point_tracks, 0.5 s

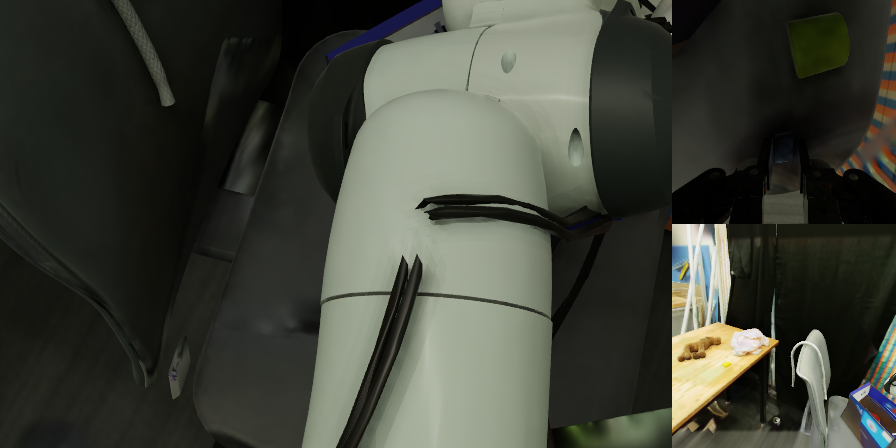R 305 -67 1302, -5 38 92, 38 -85 37, 22. Camera 810, -1 -41 -91
0: (649.7, 110.1, 1.192)
1: (611.5, 178.2, 1.294)
2: (622.8, 146.1, 1.310)

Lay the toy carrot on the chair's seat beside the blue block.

0: (659.4, 85.1, 1.144)
1: (617.9, 160.8, 1.245)
2: (631.3, 123.5, 1.263)
